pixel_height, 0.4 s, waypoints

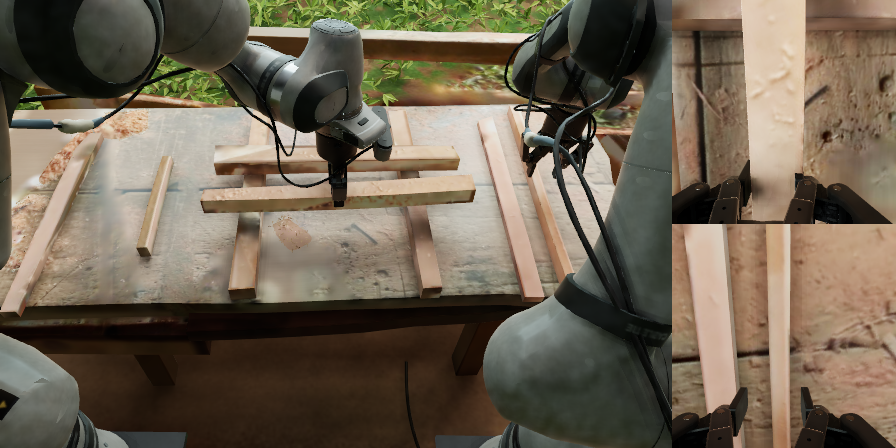R 457 731 789, -1 100 -3, 100 1 -6, 52. L 16 717 701, 3 100 -2, 5 -2 -100, 39. Camera 797, 1 75 66, 100 -2 0

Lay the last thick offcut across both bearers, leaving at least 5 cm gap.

R543171063503496498501 L336191088502502504461
